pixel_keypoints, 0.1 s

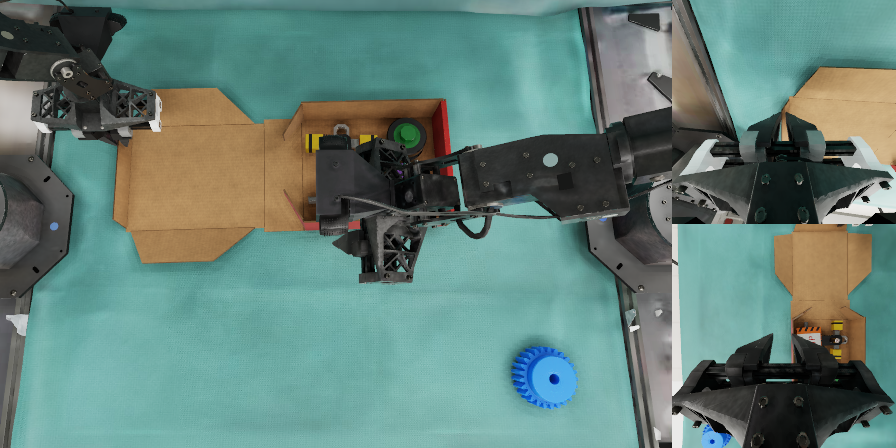R 8 3 552, -55 19 81, -2 -98 22, 30. L -325 -130 687, -13 24 96, 99 -4 14, 6. Camera 680, 2 -21 -98

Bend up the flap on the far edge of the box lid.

R574471500507532501506477499 L298316525300370508286367500
